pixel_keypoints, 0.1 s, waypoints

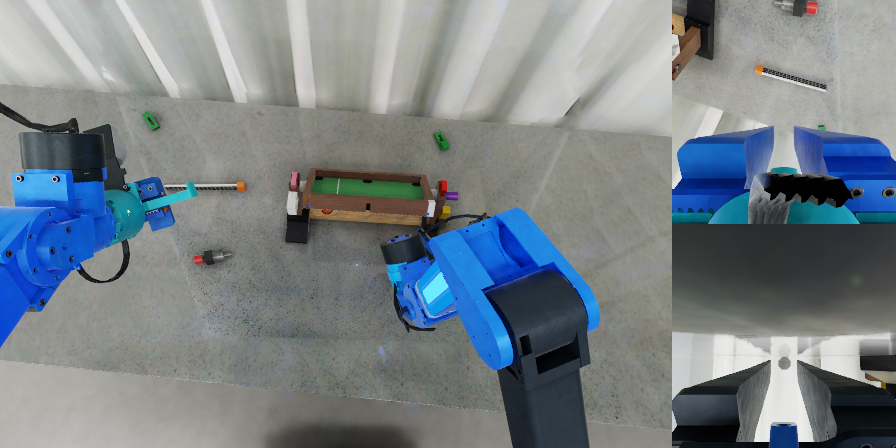R 247 54 777, 70 -29 65, -59 -74 31, 23. L -241 -25 570, 2 -18 98, -96 27 7, 16. Camera 750, 0 -38 -92

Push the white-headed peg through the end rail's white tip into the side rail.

R599582500640551505631538495 L270495500308477500330467500
